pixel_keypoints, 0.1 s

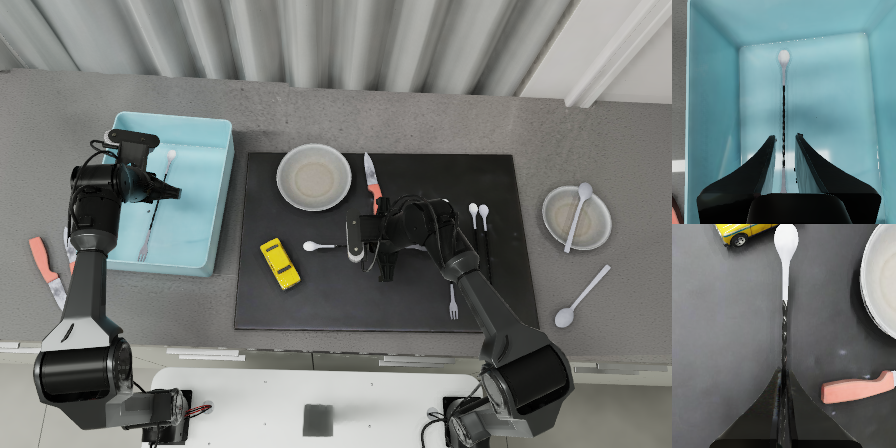R 65 41 907, -35 23 91, -1 -97 24, 4. L -358 -72 880, -11 -6 99, 98 18 12, 15. Camera 921, 3 -38 -93

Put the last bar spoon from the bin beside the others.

R578517503549539506550526505 L295446538325451534304446533
